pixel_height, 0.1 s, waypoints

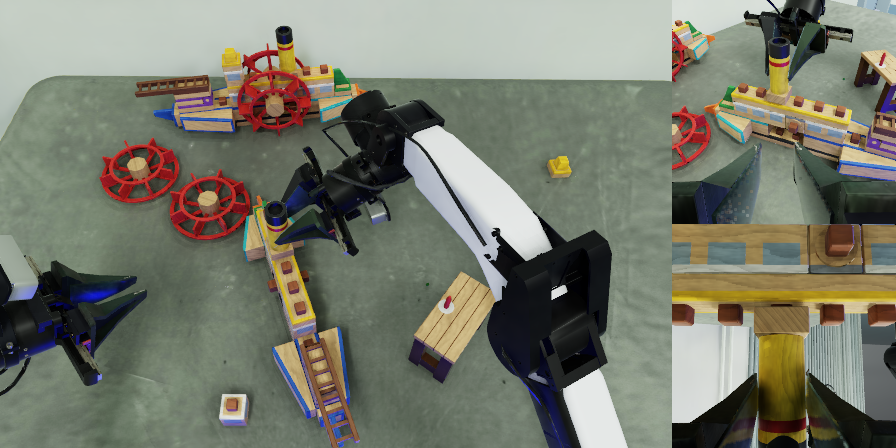R -72 560 396, -82 49 -28, 32 0 -95, 28. L -219 501 271, 70 40 59, 65 0 -76, 20. Camera 708, 0 81 58, 100 0 0

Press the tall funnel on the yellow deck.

R282234137500500494472 L131291208500501501499
